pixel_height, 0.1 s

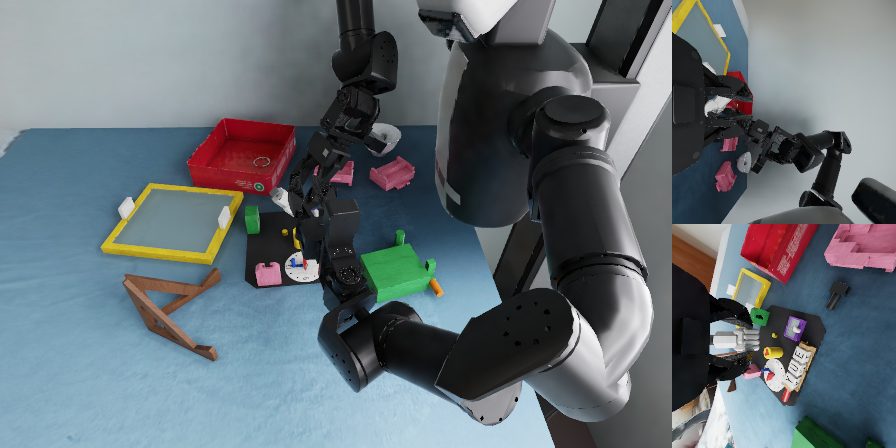R -87 614 730, -52 82 -23, 49 6 -87, 46. L -56 481 631, -27 -13 95, 96 9 28, 24. Camera 724, 0 68 73, 100 0 0

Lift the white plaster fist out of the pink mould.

R291202118500485510454
